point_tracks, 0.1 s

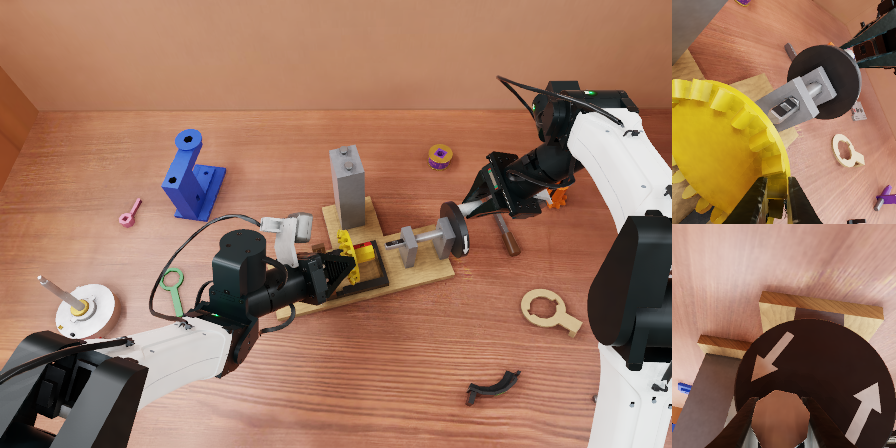R 223 -26 738, -52 41 75, 24 91 -33, 21. L 13 59 698, 81 -26 52, 53 -4 -85, 9. Camera 754, -6 -49 -87
0: (535.4, 171.3, 0.648)
1: (468.5, 196.7, 0.744)
2: (477.0, 219.3, 0.731)
10: (275.8, 288.7, 0.635)
11: (349.7, 262.8, 0.686)
12: (339.4, 262.3, 0.710)

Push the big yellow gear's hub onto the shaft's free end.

0: (532.8, 169.3, 0.654)
1: (468.6, 200.3, 0.747)
2: (472.8, 211.4, 0.741)
10: (275.8, 288.7, 0.635)
11: (348.0, 262.8, 0.689)
12: (340.9, 262.4, 0.706)
